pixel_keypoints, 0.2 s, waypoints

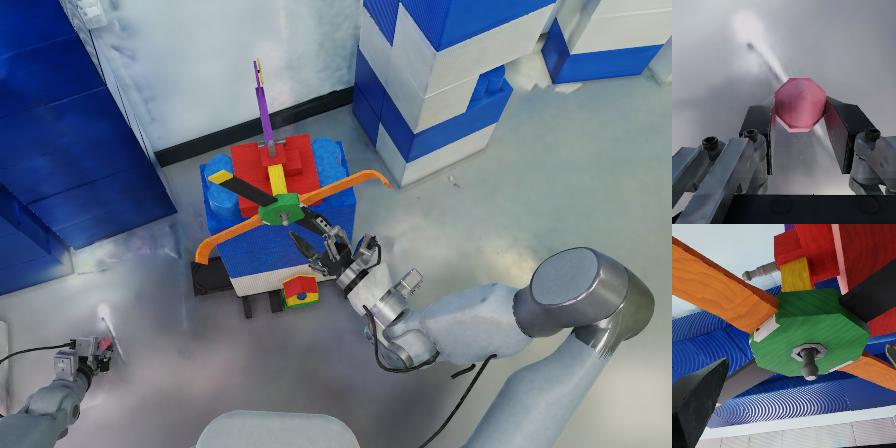R -72 -7 1064, -71 -69 12, -27 43 86, 100. L -578 303 1499, 0 -25 97, 100 7 2, 29. Camera 1570, 2 -40 -92

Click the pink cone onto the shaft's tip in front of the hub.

R518575490478480490461528494 L260712486286675486271673486
